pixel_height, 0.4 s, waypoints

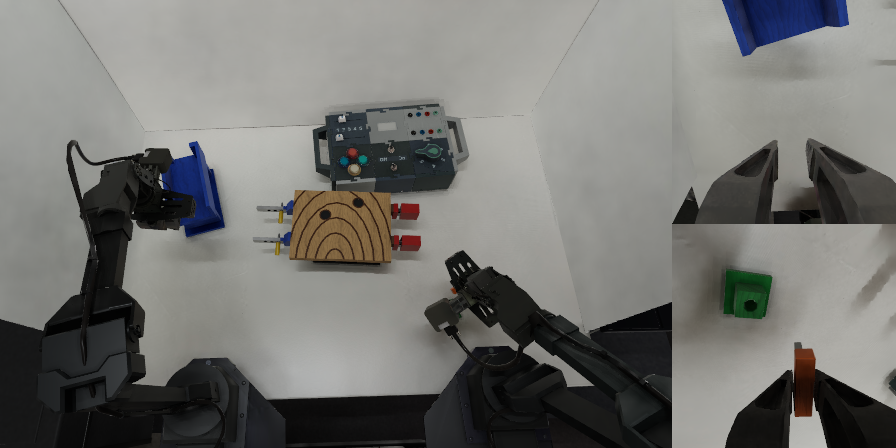R 266 889 235, 0 95 30, -55 -25 79, 12. L -344 801 336, 0 100 0, 100 0 -4, 18. Camera 1017, -1 92 39, 100 1 0

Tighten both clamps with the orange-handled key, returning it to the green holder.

R461262117545463515488 L170227216500500500499
